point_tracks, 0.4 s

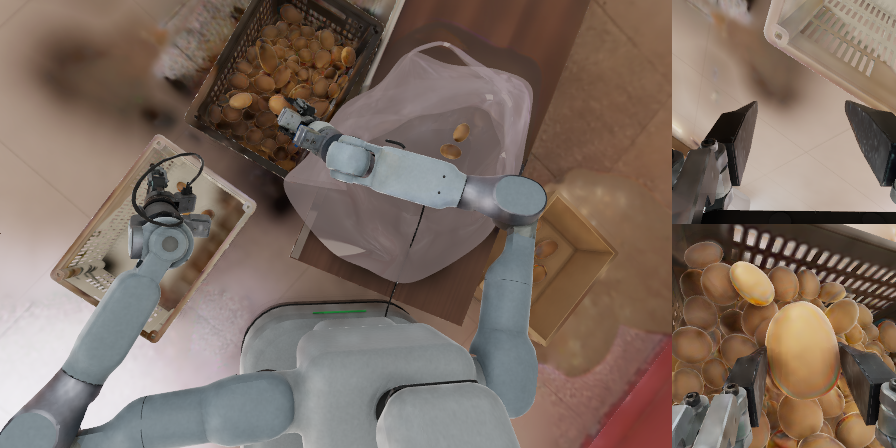R -139 -301 1119, -56 -55 62, 47 -83 -32, 46. L -424 -108 999, -42 -49 77, -28 87 41, 56. Camera 1468, 15 1 -99
0: (306.0, 126.5, 1.045)
1: (276.7, 118.7, 1.129)
2: (287.6, 95.5, 1.108)
10: (157.1, 200.5, 0.908)
11: (150.1, 191.8, 1.015)
12: (153.7, 161.7, 0.984)

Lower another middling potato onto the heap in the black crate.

0: (283.5, 130.3, 1.115)
1: (260.2, 116.2, 1.193)
2: (262.9, 109.2, 1.186)
10: (157.0, 200.5, 0.908)
11: (150.0, 192.0, 1.015)
12: (153.7, 161.6, 0.984)
